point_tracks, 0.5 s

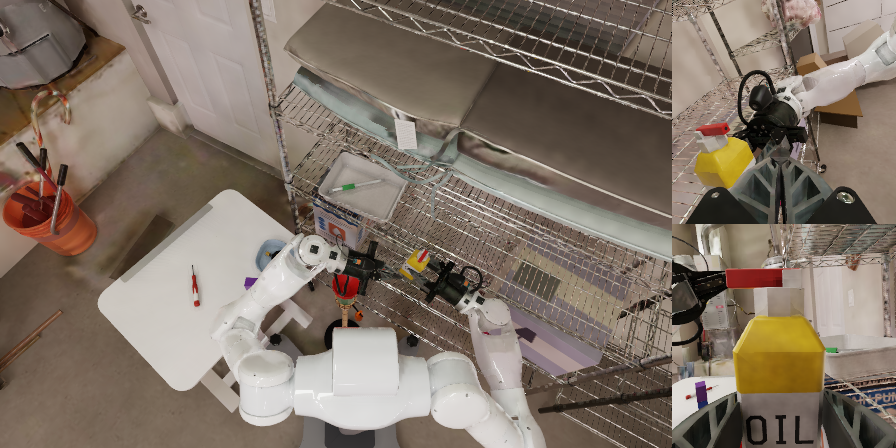R 232 122 1154, -80 -57 19, 58 -67 46, 46. L 166 147 1062, 93 31 21, -28 94 -19, 0. Camera 1297, -1 -49 -87
0: (448.9, 289.2, 1.131)
1: (408.8, 273.1, 1.139)
2: (419.7, 257.1, 1.169)
10: (356.5, 265.1, 1.037)
11: (395.8, 281.4, 1.060)
12: (397.6, 274.3, 1.064)

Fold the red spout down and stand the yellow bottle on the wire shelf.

0: (452.2, 271.6, 1.130)
1: (418.0, 246.8, 1.162)
2: (422.1, 242.6, 1.169)
